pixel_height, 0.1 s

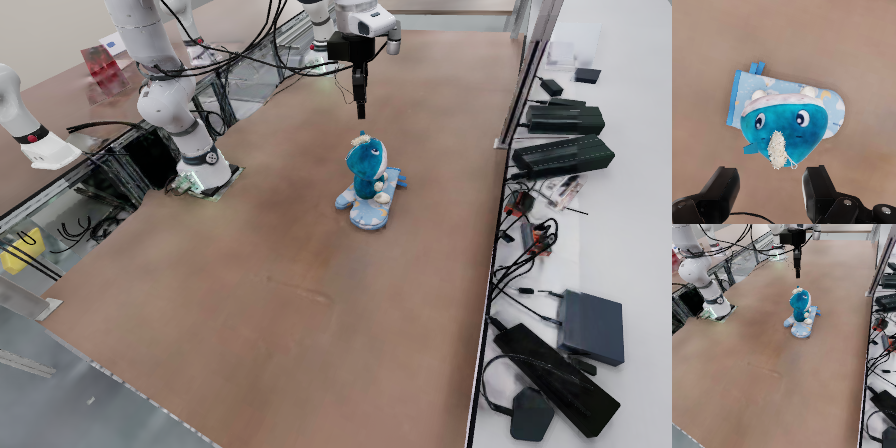R 26 408 751, 2 100 0, -11 0 -99, 50. Camera 730, -8 75 65, 99 11 0

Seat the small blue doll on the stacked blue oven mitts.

R360107322501500502499
